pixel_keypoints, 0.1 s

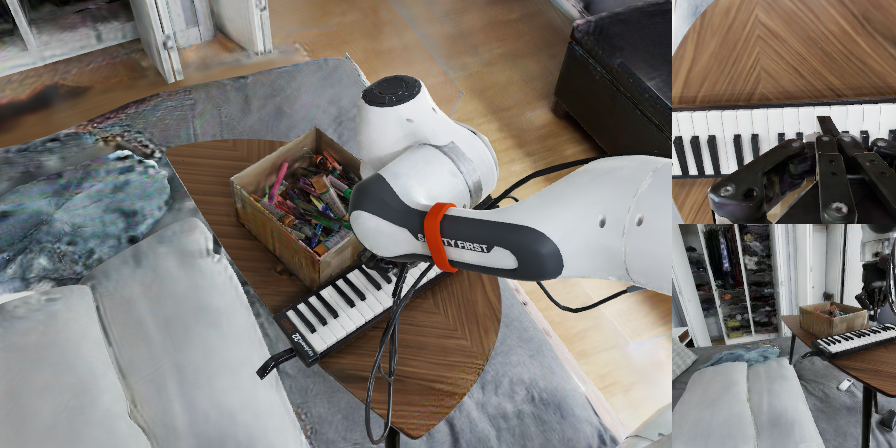R 95 72 1029, 9 65 76, -82 48 -31, 0. Camera 973, 1 -63 -78

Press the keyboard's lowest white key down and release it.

R542520490547589493537599492
